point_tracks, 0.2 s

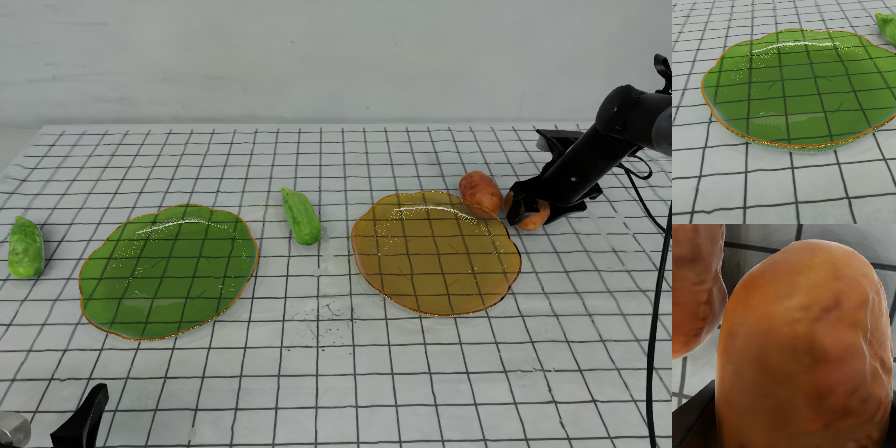R 317 -13 685, -19 54 82, 97 -1 23, 55. L -266 153 370, 5 -42 90, 100 9 -1, 102. Camera 503, 0 -71 -71
0: (577.7, 168.8, 0.586)
1: (509.0, 216.2, 0.676)
2: (548.4, 215.7, 0.693)
10: (-96.1, 547.7, 0.262)
11: (104.5, 402.1, 0.370)
12: (-30.8, 389.2, 0.371)

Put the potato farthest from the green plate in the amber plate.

0: (583.3, 160.7, 0.569)
1: (513.4, 208.4, 0.662)
2: (550.8, 207.6, 0.678)
